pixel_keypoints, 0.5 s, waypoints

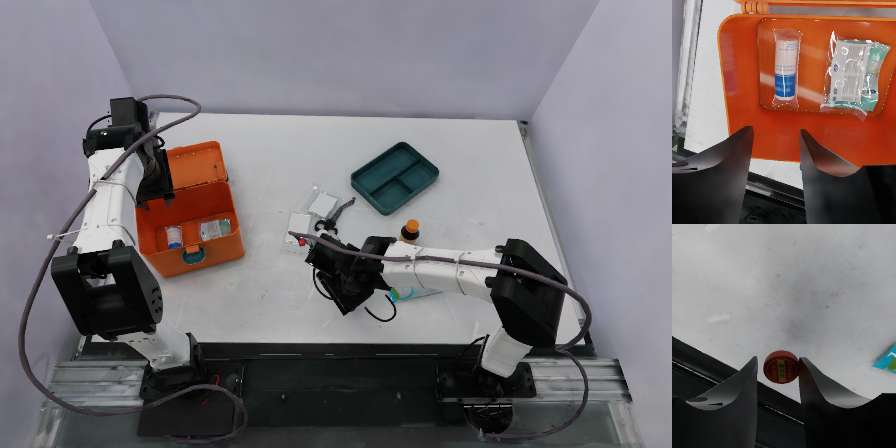R 26 168 927, -21 28 94, 78 -53 33, 25. L -377 -49 886, -25 16 95, 94 -21 28, 33. Camera 940, 3 -52 -85

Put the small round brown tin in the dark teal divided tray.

R528599480506617484519602481 L311444500336462501306470499
